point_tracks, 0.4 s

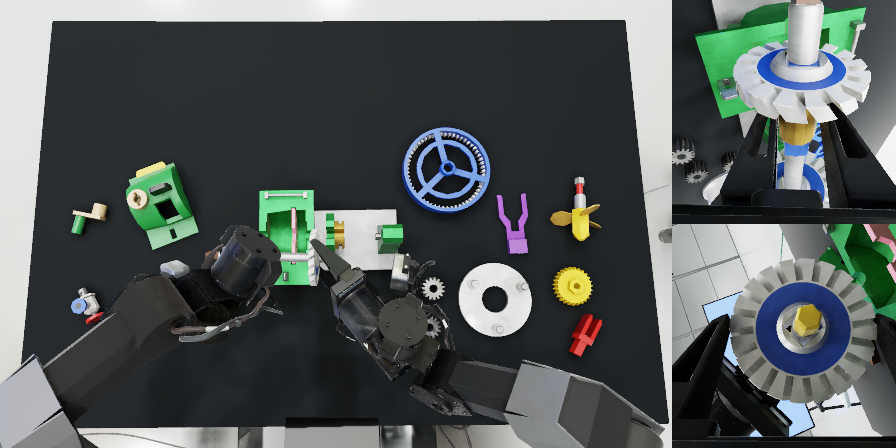R -25 52 654, -60 -67 43, 6 50 86, 84. L -121 49 663, 9 -28 96, 0 -96 -28, 22. Camera 853, 0 -14 -99
0: (370.0, 321.5, 0.603)
1: (315.5, 242.9, 0.610)
2: (321.8, 273.4, 0.699)
10: (229.4, 290.6, 0.548)
11: (254.6, 243.4, 0.657)
12: (256.2, 269.6, 0.668)

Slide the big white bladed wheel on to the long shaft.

0: (360.5, 321.7, 0.604)
1: (307.9, 250.1, 0.629)
2: (312.6, 268.3, 0.683)
10: (229.5, 290.6, 0.548)
11: (255.1, 250.3, 0.660)
12: (255.8, 262.9, 0.665)
